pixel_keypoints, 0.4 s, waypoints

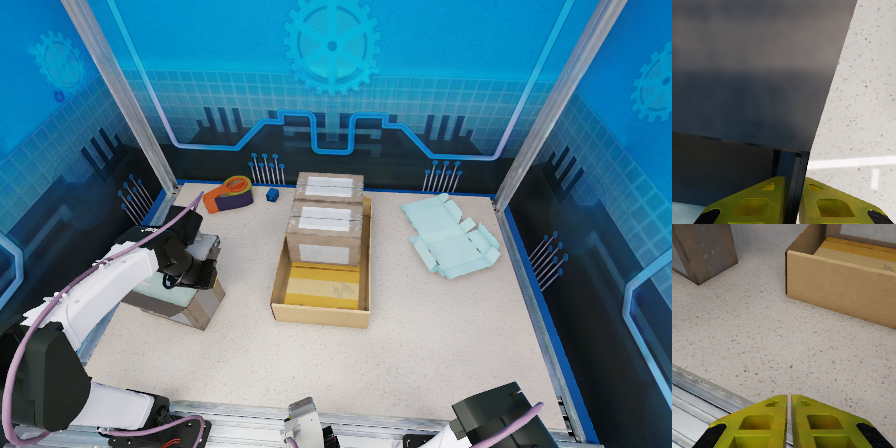R -68 351 596, -32 -36 87, 94 -27 23, 2. L -316 140 793, 6 43 90, 99 8 -10, 6. Camera 818, 0 -65 -76

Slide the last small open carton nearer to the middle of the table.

R481874500459787501468782499 L366591464390614468383613466
